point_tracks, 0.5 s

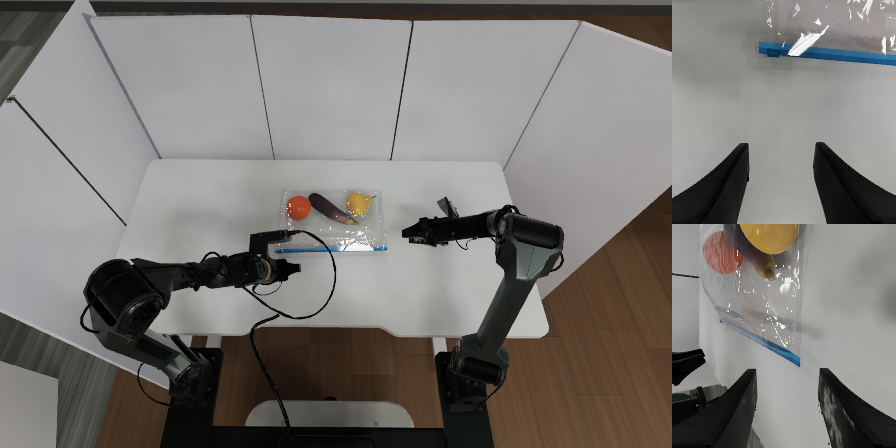R 202 32 1037, -83 16 53, 55 35 76, 39. L -158 124 985, 13 14 98, 99 -12 -11, 42. Camera 979, 0 -54 -84
0: (453.7, 229.1, 0.973)
1: (405.4, 232.1, 1.015)
2: (414.2, 239.3, 1.059)
10: (260.4, 270.6, 0.868)
11: (286.9, 270.4, 0.982)
12: (263.7, 273.0, 0.989)

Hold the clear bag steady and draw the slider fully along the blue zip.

0: (453.7, 229.0, 0.971)
1: (405.2, 231.9, 1.012)
2: (414.2, 239.1, 1.058)
10: (260.4, 271.3, 0.867)
11: (286.8, 271.8, 0.981)
12: (263.5, 274.1, 0.988)
